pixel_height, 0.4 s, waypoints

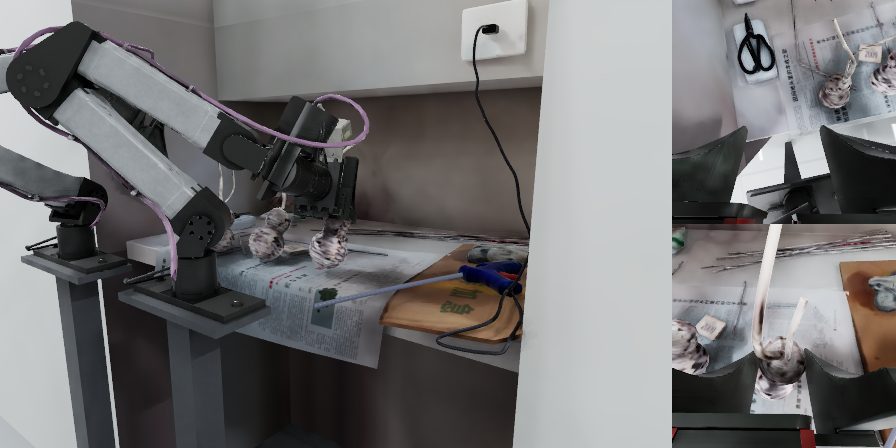R 4 148 800, 46 29 84, 88 2 -48, 51. L -375 71 1000, 60 59 53, 66 0 -75, 86. Camera 258, 0 20 98, 100 0 0

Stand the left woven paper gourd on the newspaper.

R334218103501497499458 L157160188500500500501
